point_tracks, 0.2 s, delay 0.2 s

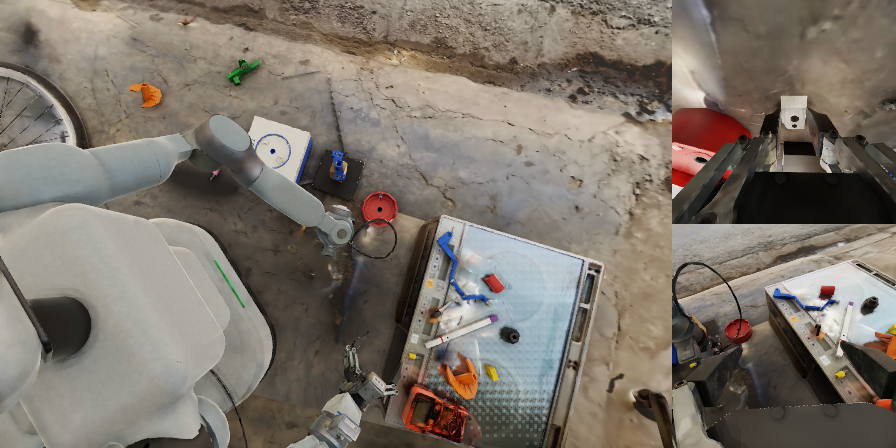R 114 283 852, 56 -54 63, 74 67 -7, 101. L 21 -24 1250, 8 -13 99, -95 -29 4, 27. Camera 1253, 0 -11 -99
0: (358.4, 389.2, 0.776)
1: (365.7, 328.2, 0.856)
2: (405.0, 364.7, 0.847)
10: (339.5, 221.3, 1.132)
11: (335.6, 214.9, 1.251)
12: (348.7, 218.9, 1.249)

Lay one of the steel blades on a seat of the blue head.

10: (337.7, 220.0, 1.104)
11: (337.7, 214.7, 1.223)
12: (343.4, 216.5, 1.222)
